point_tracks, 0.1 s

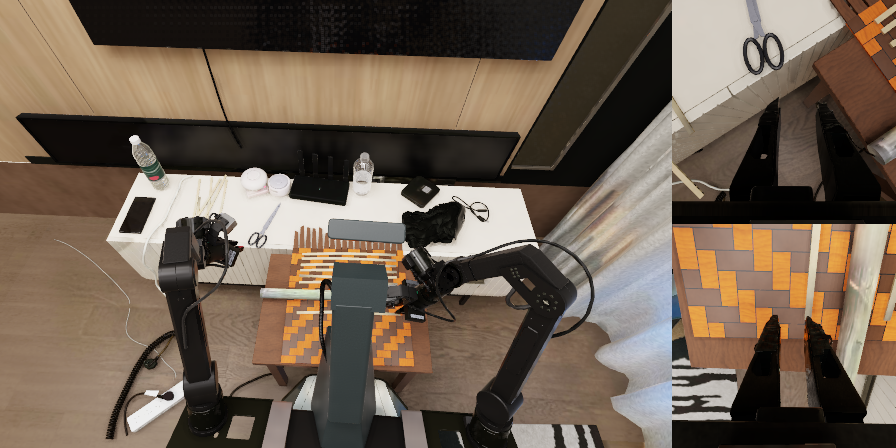R 170 226 966, -39 51 77, 2 -83 56, 14. L -288 67 1061, 40 -7 91, 82 47 -32, 25. Camera 1049, 1 -56 -83
0: (425.0, 291.6, 0.875)
1: (399.7, 314.1, 0.957)
2: (398.7, 302.1, 0.976)
10: (209.2, 252.3, 0.952)
11: (244.2, 250.3, 1.054)
12: (233.0, 242.8, 1.069)

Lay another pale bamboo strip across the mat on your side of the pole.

0: (425.1, 291.6, 0.874)
1: (399.8, 314.0, 0.957)
2: (398.8, 302.1, 0.976)
10: (197.3, 246.5, 0.966)
11: (229.7, 237.9, 1.073)
12: (216.5, 232.8, 1.083)
